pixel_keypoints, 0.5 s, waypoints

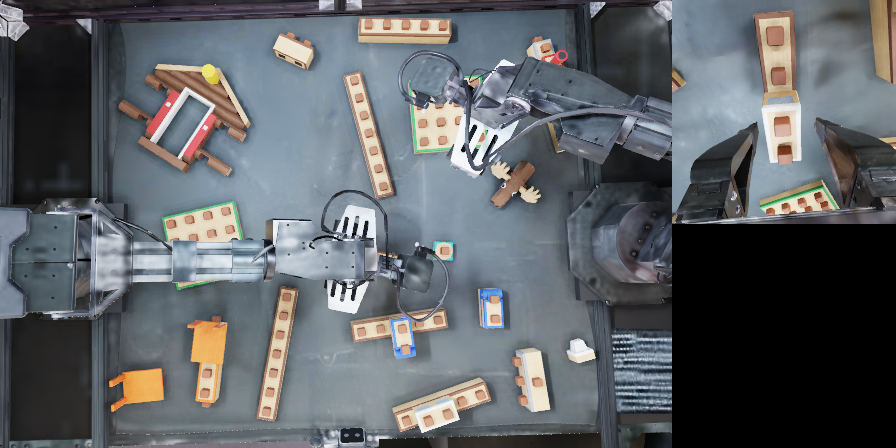R 205 -126 727, 1 7 100, -48 88 -6, 65. L 15 52 800, 2 7 100, -18 98 -6, 56. Camera 856, -1 -7 -100

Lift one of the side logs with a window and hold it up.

R664339500651337500624411500 L509544541504576535511515535
